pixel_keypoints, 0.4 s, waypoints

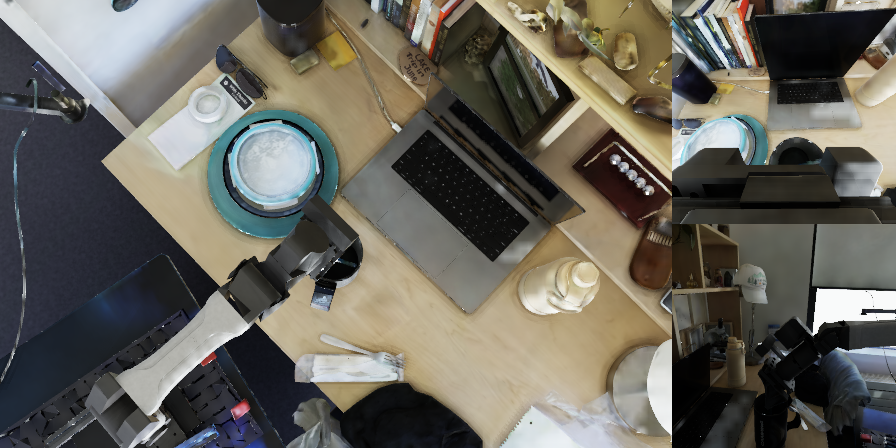R -23 32 1263, 48 -39 78, 71 70 -8, 36. Camera 1454, 0 -16 -99

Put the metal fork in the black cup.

R464667472488621486498663489
